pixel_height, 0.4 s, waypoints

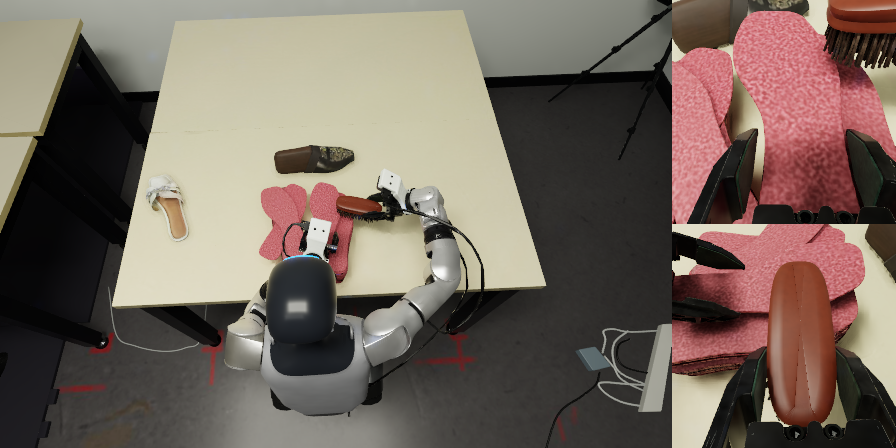R 70 883 501, -83 53 19, 24 3 97, 43. L -44 929 454, 17 46 87, 97 8 -22, 59. Camera 1031, -1 89 46, 100 1 0

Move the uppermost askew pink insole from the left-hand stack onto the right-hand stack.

R358210146501489502457 L335236102499492501486
